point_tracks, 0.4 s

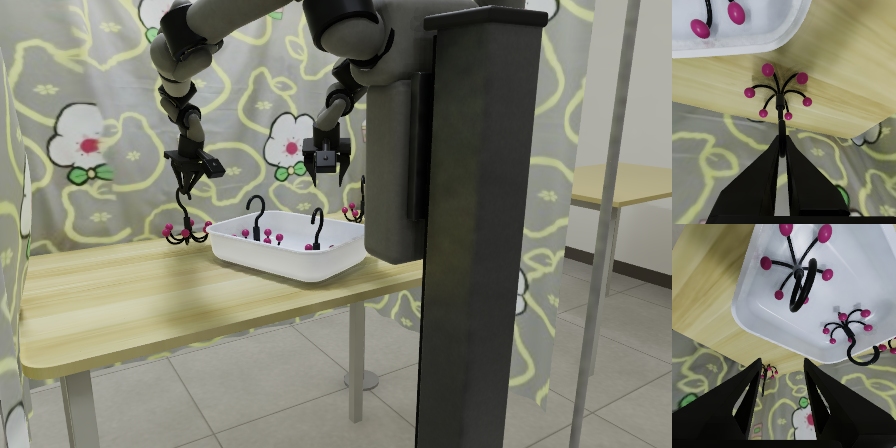R -19 -94 1154, 1 84 54, -100 1 1, 51. L -365 -83 1258, -24 89 40, -62 17 -76, 8. Camera 392, 0 -97 -25
0: (326.4, 130.7, 1.089)
1: (343.6, 181.3, 1.153)
2: (311.7, 181.6, 1.154)
10: (191.6, 142.4, 1.210)
11: (180.3, 190.2, 1.247)
12: (189.9, 188.8, 1.268)

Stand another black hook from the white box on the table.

0: (316.1, 133.3, 1.028)
1: (334.3, 186.7, 1.093)
2: (299.8, 187.1, 1.091)
10: (193.2, 149.0, 1.218)
11: (178.4, 196.6, 1.250)
12: (195.2, 193.6, 1.287)
